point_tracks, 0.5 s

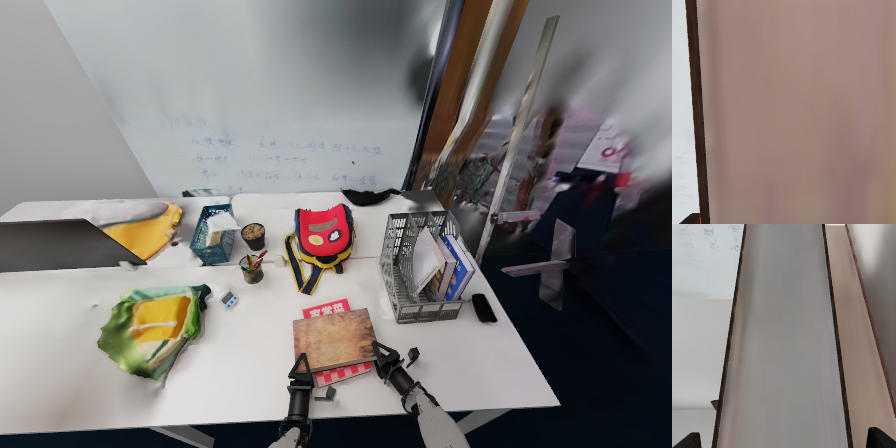R 127 407 830, -59 -55 59, -1 74 68, 57. L -100 430 798, 3 -67 74, 0 74 67, 56. Base. Camera 913, 0 -74 -67
0: (402.1, 381.9, 0.759)
1: (376.1, 343.4, 0.804)
2: (373.5, 352.9, 0.856)
10: (299.0, 406.4, 0.709)
11: (305.3, 365.0, 0.824)
12: (303.3, 355.8, 0.773)
base: (0.000, 0.000, 0.000)

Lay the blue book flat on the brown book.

0: (409.4, 392.9, 0.738)
1: (382.4, 352.7, 0.782)
2: (379.2, 361.7, 0.835)
10: (298.5, 423.0, 0.683)
11: (305.0, 377.8, 0.798)
12: (302.7, 369.0, 0.745)
